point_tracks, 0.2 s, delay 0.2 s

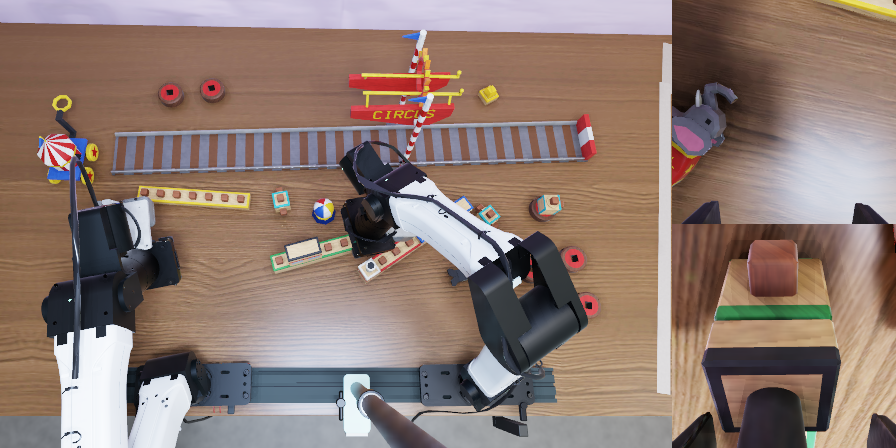R 35 31 882, -28 35 90, 27 92 -28, 48. L -287 50 751, -9 -15 99, 98 -18 7, 48. Camera 912, 2 -28 -96
0: (377.1, 217.1, 0.775)
1: (349.5, 223.6, 0.892)
2: (359.7, 257.3, 0.873)
10: (131.1, 274.3, 0.633)
11: (177.7, 251.7, 0.754)
12: (134.9, 259.4, 0.749)

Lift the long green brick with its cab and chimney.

0: (372.9, 219.3, 0.792)
1: (346.2, 224.2, 0.909)
2: (355.8, 257.1, 0.892)
10: (131.2, 274.2, 0.633)
11: (177.8, 251.6, 0.754)
12: (134.7, 259.3, 0.749)
